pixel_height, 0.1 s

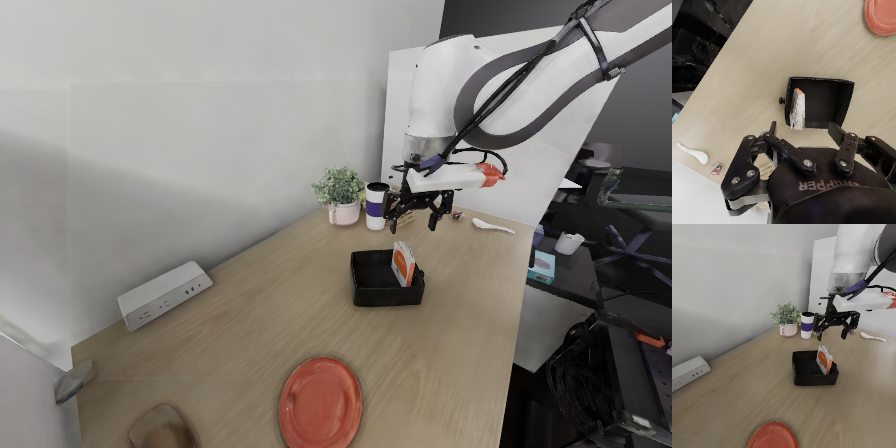R 169 294 425, 1 100 0, -100 1 -8, 88. Camera 463, -2 53 85, 100 4 0

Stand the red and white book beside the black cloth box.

R408234162500501501500
